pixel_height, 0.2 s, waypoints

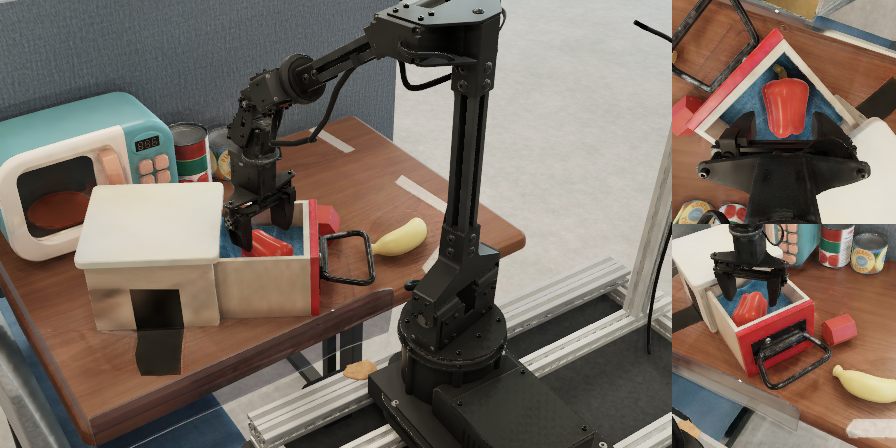R -83 543 760, -3 100 -4, -65 -5 -76, 53. Camera 635, 0 58 82, 100 0 0

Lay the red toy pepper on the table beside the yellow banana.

R263232086499500500500
